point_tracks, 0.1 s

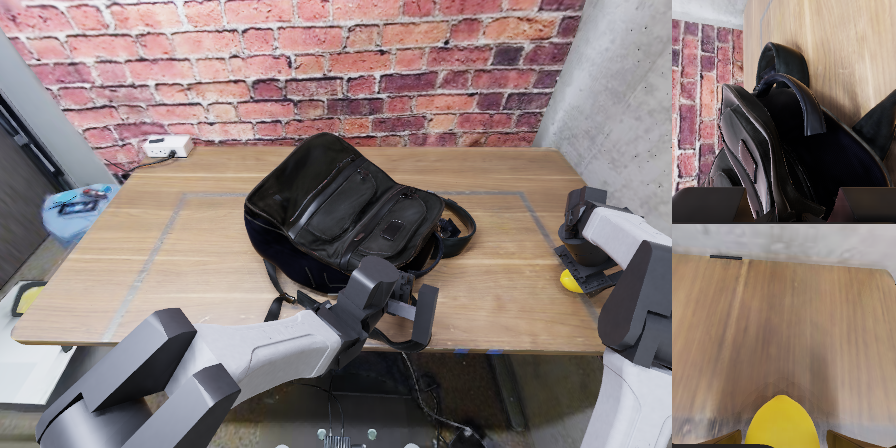R 557 130 717, 70 49 52, 4 70 -71, 73. L 83 85 641, 50 -27 82, -5 94 34, 16. Camera 641, -1 -69 -72
0: (563.5, 258.2, 0.655)
1: (568.8, 264.7, 0.751)
2: (593.1, 298.7, 0.684)
10: (348.9, 292.2, 0.543)
11: (375.8, 273.8, 0.647)
12: (377.4, 257.8, 0.635)

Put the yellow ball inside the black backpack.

0: (563.3, 257.6, 0.654)
1: (567.3, 263.9, 0.751)
2: (591.1, 297.2, 0.688)
10: (333.6, 264.0, 0.493)
11: (374.3, 245.2, 0.585)
12: (373.3, 234.9, 0.580)
